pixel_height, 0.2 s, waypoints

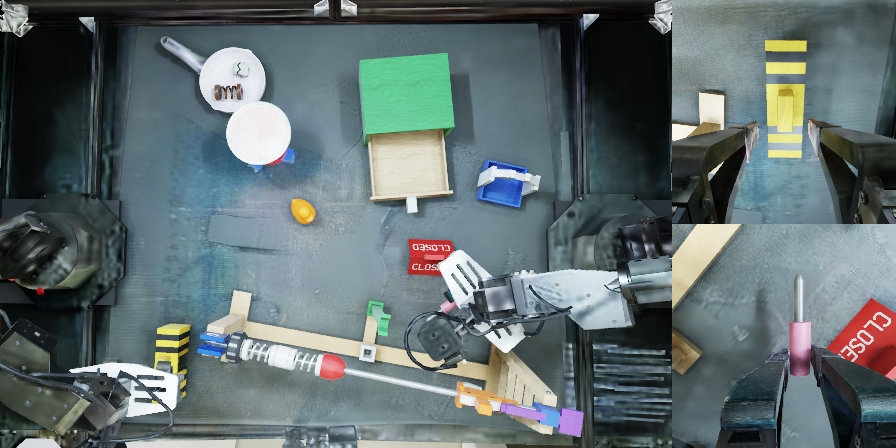R 179 779 -68, -17 98 -13, -59 1 81, 15. L -295 735 -174, 0 100 -10, -100 1 4, 36. Camera 846, -2 100 7, 100 2 0

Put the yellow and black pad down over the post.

R466277134500501501485 L159370088500500500499
